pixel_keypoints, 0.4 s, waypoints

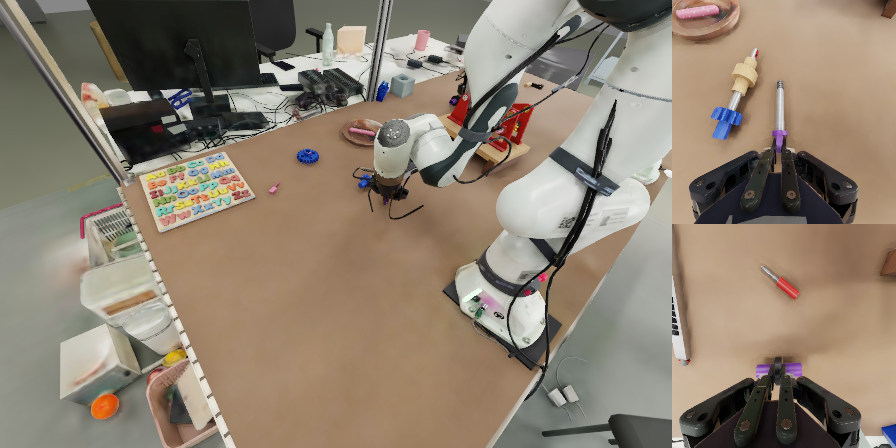R 639 -656 1434, -20 48 86, -80 43 -42, 12. L 172 -89 938, 14 31 94, 90 36 -25, 10. Camera 669, 7 -65 -76

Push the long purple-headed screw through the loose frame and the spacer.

R637279500623311498622312502 L551438513552463513546461510
